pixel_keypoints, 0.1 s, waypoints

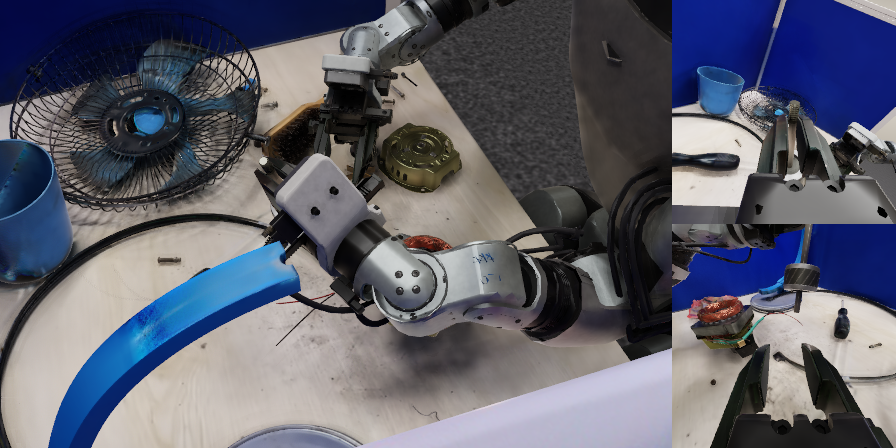R 3 -51 816, -18 84 -51, -98 -9 19, 30. L -56 -44 665, -67 -58 47, 69 -71 12, 8. Camera 668, 0 -66 -75

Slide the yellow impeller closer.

R503258521529403560481403547 L541486500442379506426399498
